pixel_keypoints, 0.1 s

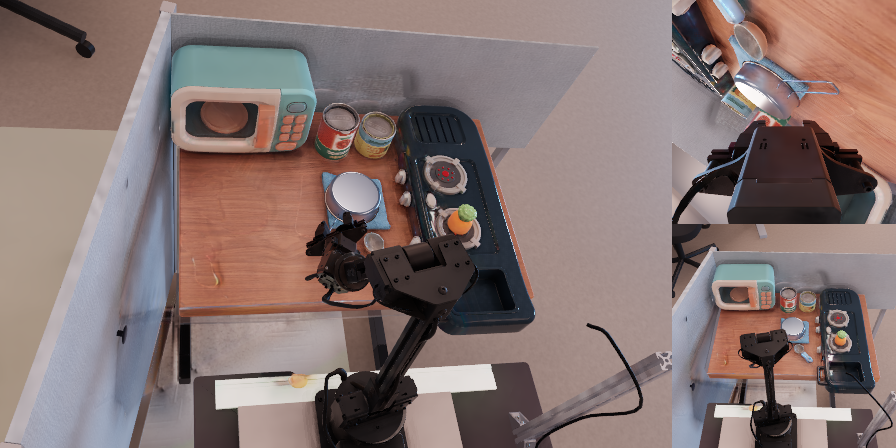R 2 3 988, 3 -43 90, -90 38 21, 35. Camera 890, 21 -52 -83

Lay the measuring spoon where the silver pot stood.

R511547485521476485494512489
